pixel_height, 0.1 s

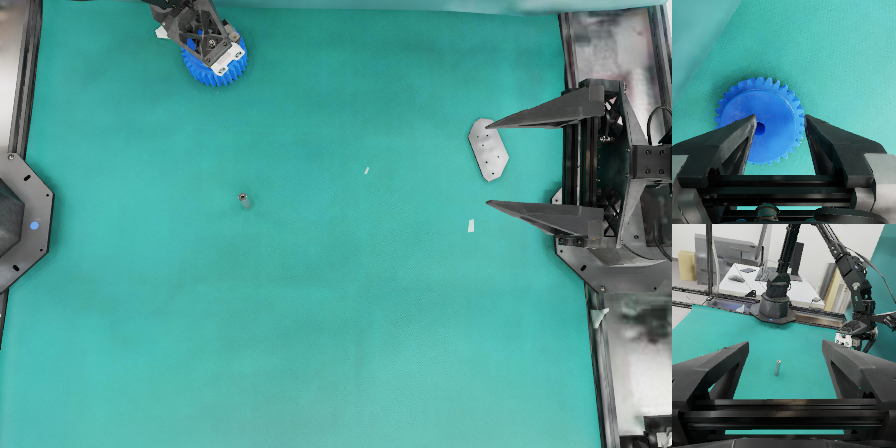R 178 399 133, -100 0 1, 1 -19 98, 65. L -138 616 387, 28 94 21, 61 -1 -79, 42. Camera 691, 5 98 18, 100 -5 0

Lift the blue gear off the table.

R506164292 L219049060498501504499
